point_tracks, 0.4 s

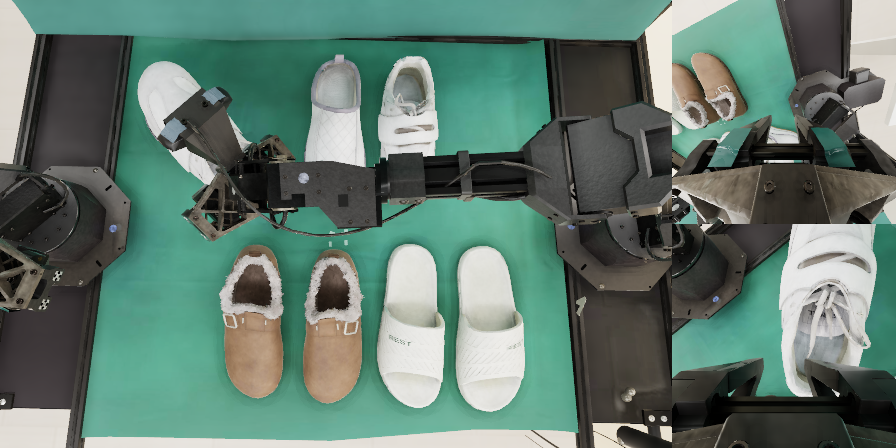R -159 -51 623, -52 -7 85, 63 -71 33, 37. L -354 57 518, 0 20 98, -95 -32 7, 37. Camera 767, 0 -21 -98
0: (253.6, 187.2, 0.521)
1: (208.5, 201.5, 0.614)
2: (237.3, 174.0, 0.633)
10: (-54.8, 259.9, 0.401)
11: (12.4, 264.5, 0.520)
12: (56.2, 280.4, 0.516)

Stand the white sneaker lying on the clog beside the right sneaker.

0: (255.4, 183.5, 0.524)
1: (208.3, 197.0, 0.615)
2: (236.9, 169.0, 0.634)
10: (-54.9, 259.8, 0.401)
11: (12.2, 264.4, 0.521)
12: (56.5, 280.4, 0.516)
